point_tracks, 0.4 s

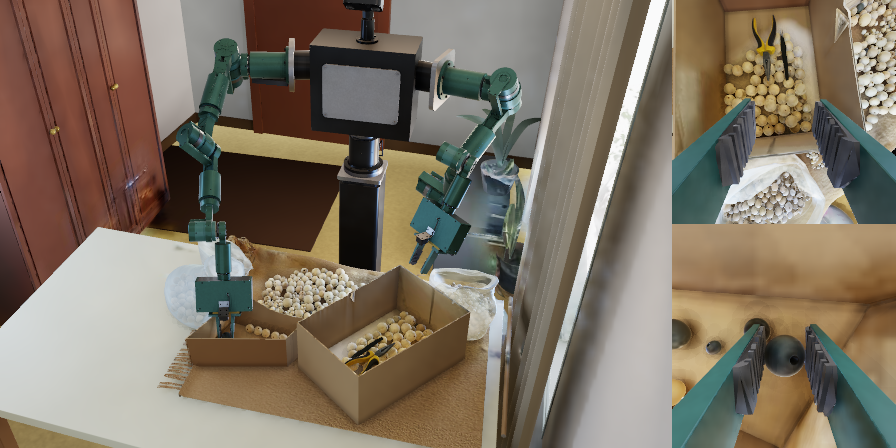R -304 309 1790, 0 98 21, -100 1 -7, 27. L 225 108 1740, -40 87 29, -55 -48 69, 40. Camera 1335, 0 -83 -56
0: (224.5, 294.2, 1.766)
1: (234.5, 335.5, 1.792)
2: (217.4, 335.9, 1.789)
10: (439.6, 225.5, 1.705)
11: (412.7, 258.7, 1.760)
12: (426.9, 270.3, 1.719)

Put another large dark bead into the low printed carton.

0: (224.6, 294.3, 1.767)
1: (236.5, 335.6, 1.794)
2: (214.8, 336.0, 1.789)
10: (439.3, 226.0, 1.707)
11: (412.6, 259.0, 1.763)
12: (426.8, 270.7, 1.722)
